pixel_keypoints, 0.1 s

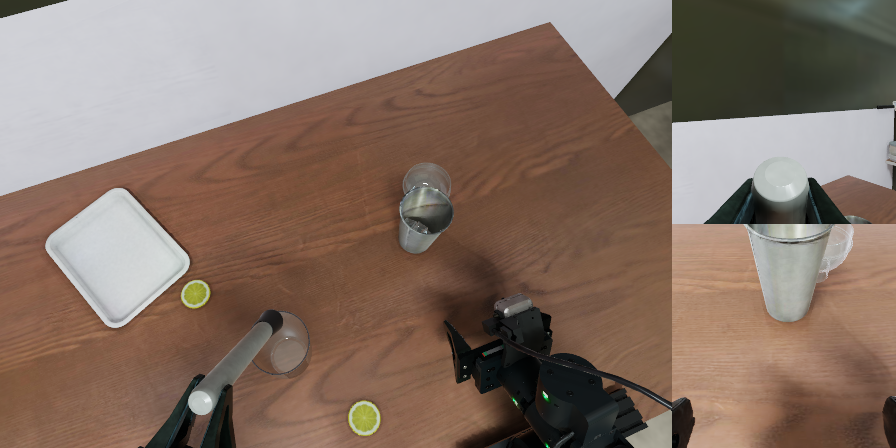R 206 137 633, -30 -55 78, 94 -32 14, 91. L -110 149 374, 29 -96 2, 95 29 -11, 23. Camera 760, 0 -40 -91

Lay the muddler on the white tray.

R683740531599663534665625531 L305886527366723538334704536
